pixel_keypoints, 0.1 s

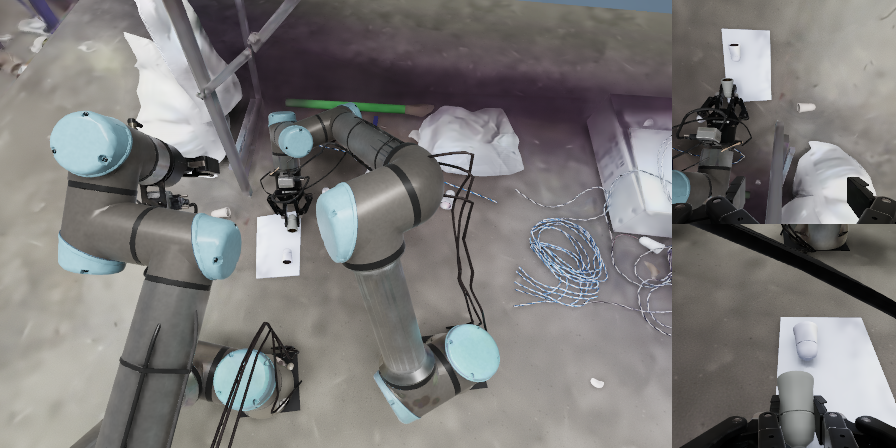R -133 -5 1088, 4 91 41, -100 5 -2, 30. L -298 -103 720, -4 -3 100, -100 9 -4, 88. Camera 1007, -2 -47 -88

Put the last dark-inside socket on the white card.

R450447512453503506447502509
